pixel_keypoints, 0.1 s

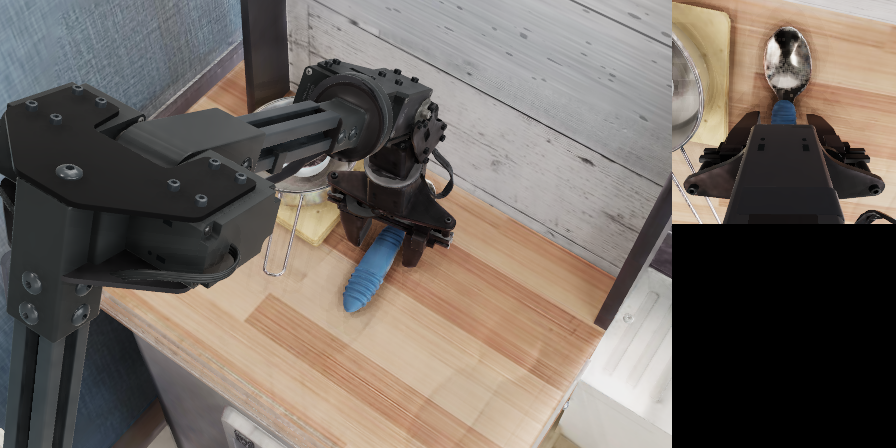R 40 11 712, 1 54 84, 90 37 -25, 40. Camera 620, 0 -55 -83

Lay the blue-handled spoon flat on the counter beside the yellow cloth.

R560348467515476473592522471
